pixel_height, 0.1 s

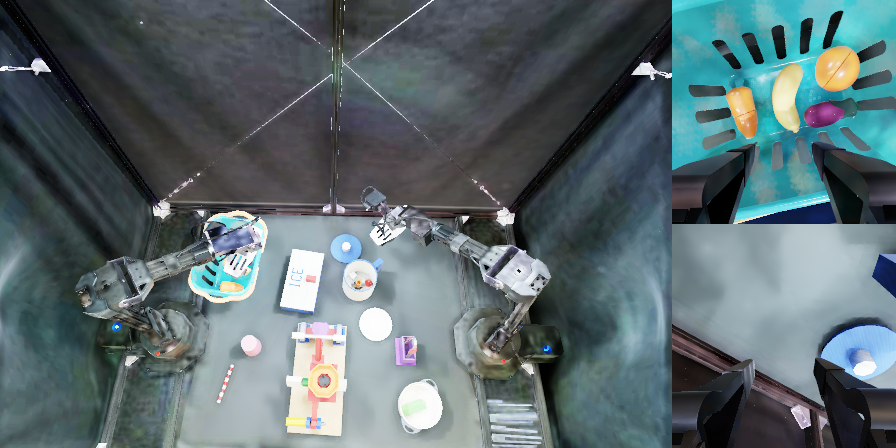R 170 1158 545, -17 96 23, -77 1 -64, 48. L -252 1114 429, -29 95 9, 36 2 93, 43. Camera 1247, 2 90 44, 100 -2 0

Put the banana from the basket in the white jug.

R382231102502500503501 L239261119503496504501
